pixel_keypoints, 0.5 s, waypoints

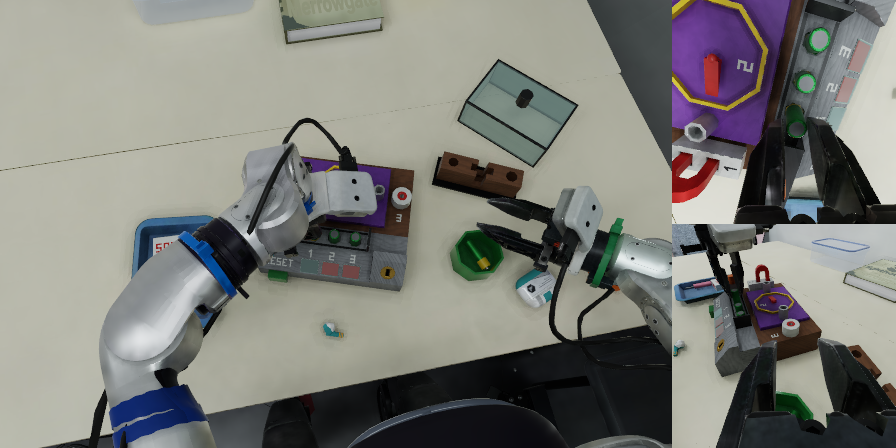R 185 -9 602, -86 -33 40, 46 -83 31, 26. L -31 5 650, 16 31 94, 11 94 -33, 14. Camera 686, 0 -35 -94

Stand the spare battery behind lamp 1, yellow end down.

R759542500646515499662464501 L453462521477522520476501514
